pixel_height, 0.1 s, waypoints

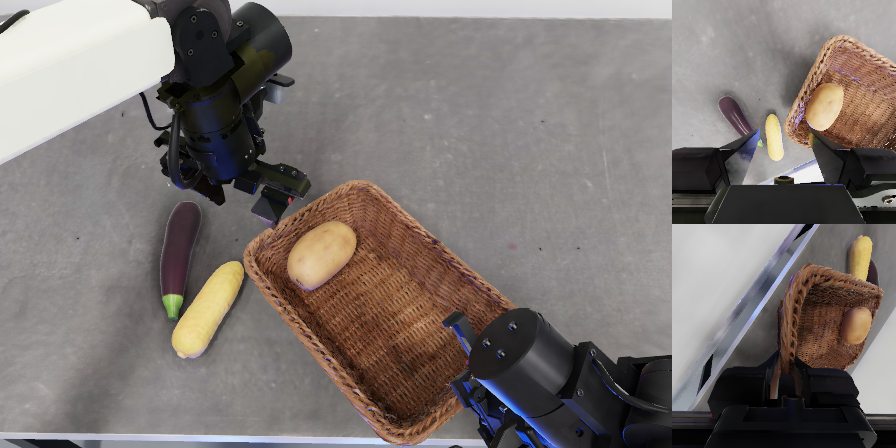R 125 531 170, -30 86 41, -53 -51 68, 9. L -100 478 349, 7 100 1, 88 -6 -47, 68. Camera 617, 0 82 57, 100 0 0

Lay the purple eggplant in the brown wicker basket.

R462385091501500501491 L184205117490459508501
